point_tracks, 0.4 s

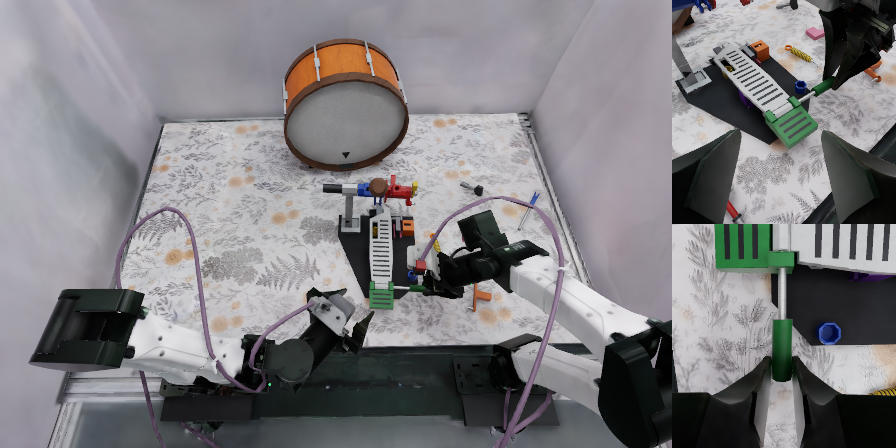R 199 140 833, -67 32 68, 6 -88 47, 15. L 38 153 726, 64 -62 45, 76 55 -34, 66. Camera 853, -2 -51 -86
0: (475.4, 275.2, 0.752)
1: (426.2, 295.2, 0.825)
2: (425.3, 279.8, 0.841)
10: (314.1, 351.7, 0.673)
11: (373.6, 317.7, 0.712)
12: (338.6, 290.0, 0.741)

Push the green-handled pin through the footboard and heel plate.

0: (472.3, 272.9, 0.756)
1: (423.9, 291.7, 0.830)
2: (423.3, 283.2, 0.841)
10: (314.1, 351.7, 0.673)
11: (373.6, 317.6, 0.712)
12: (338.7, 290.0, 0.741)
